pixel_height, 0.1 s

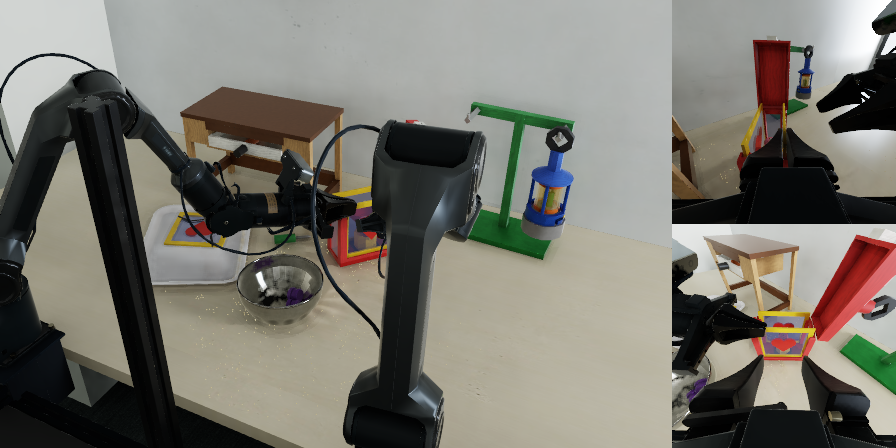R 90 570 902, -30 53 79, 94 1 35, 49. L 21 585 955, 91 18 37, 37 0 -93, 4. Camera 706, 0 54 84, 100 0 0

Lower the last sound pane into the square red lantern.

R391216135500500500501 L348208117500499499496
